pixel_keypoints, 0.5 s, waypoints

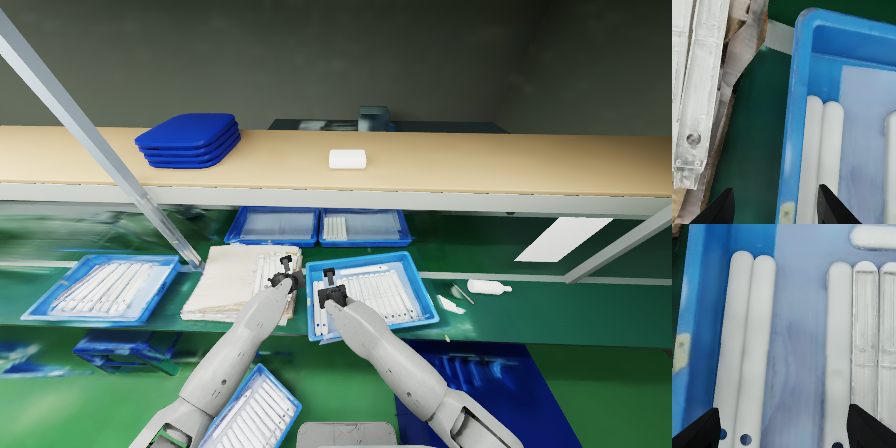R -20 286 820, -12 22 97, 98 -14 15, 59. L -167 242 860, 6 21 98, 96 -29 0, 39. Base. Camera 981, 0 -71 -70

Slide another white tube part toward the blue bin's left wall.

done
